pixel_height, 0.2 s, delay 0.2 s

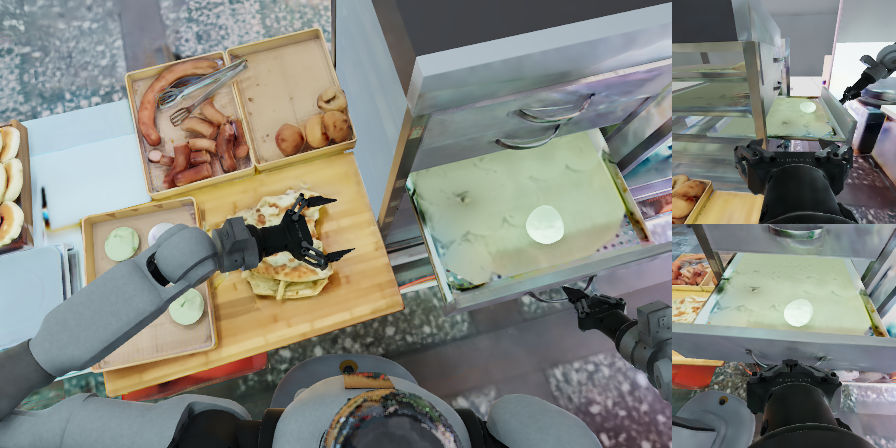R 462 948 172, -19 78 60, 95 -1 31, 0. L 19 847 277, 89 34 31, 33 0 -94, 101. Camera 1241, 0 95 31, 100 0 0

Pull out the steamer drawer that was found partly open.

R570303289498500501500 L358229403500504500501
